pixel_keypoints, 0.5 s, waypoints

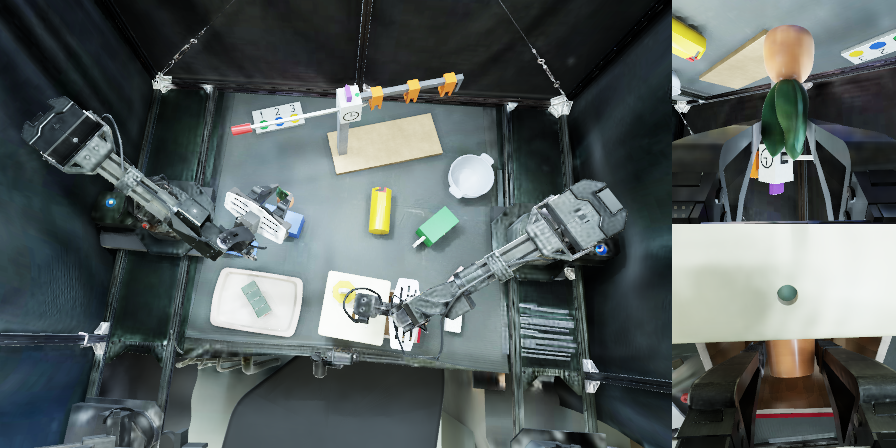R 155 221 960, 0 27 96, 17 -95 26, 37. L -120 -69 902, 43 -50 75, -84 -53 14, 30. Camera 1054, 0 -27 -96

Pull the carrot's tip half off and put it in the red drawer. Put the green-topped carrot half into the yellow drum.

R573634501563660499566616502 L417494505444451501451458506
